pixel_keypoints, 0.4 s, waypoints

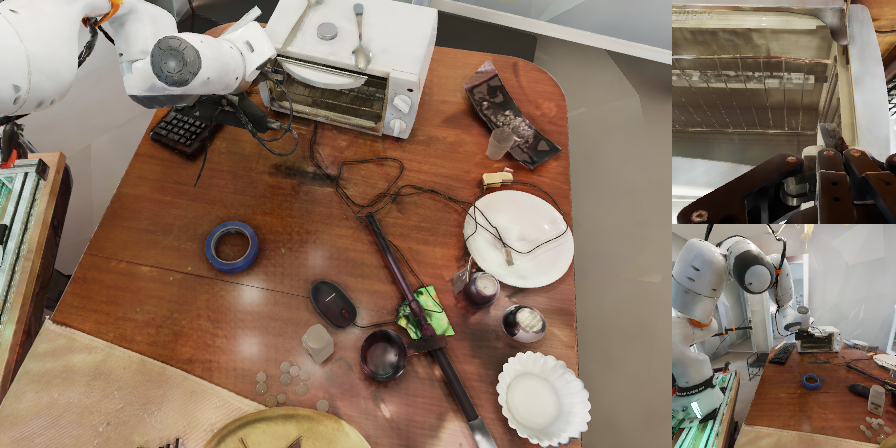R -141 -321 915, 25 -27 93, -95 -28 17, 0. Camera 836, 0 -45 -89

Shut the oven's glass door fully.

R414257503442265503433261502
